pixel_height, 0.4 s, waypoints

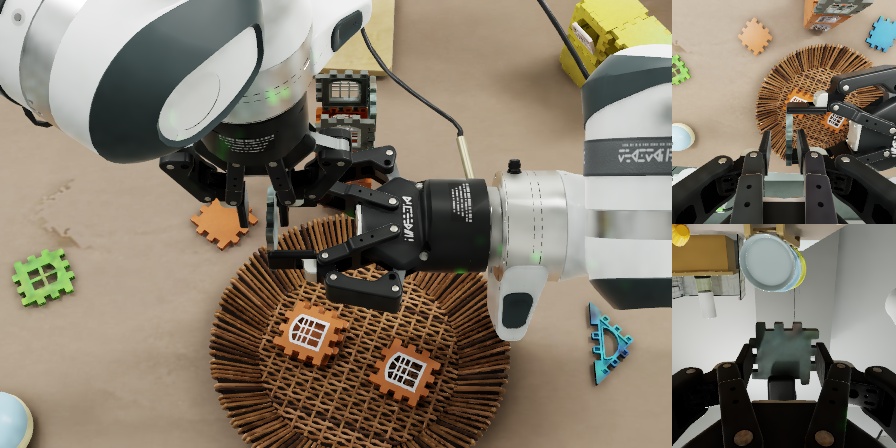R -45 681 395, -100 1 -1, 1 0 -100, 54. L -57 655 397, 0 100 0, 100 0 1, 28. Camera 867, 0 86 51, 100 0 0

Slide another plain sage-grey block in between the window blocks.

R280227186500500500460 L266213209500500500498
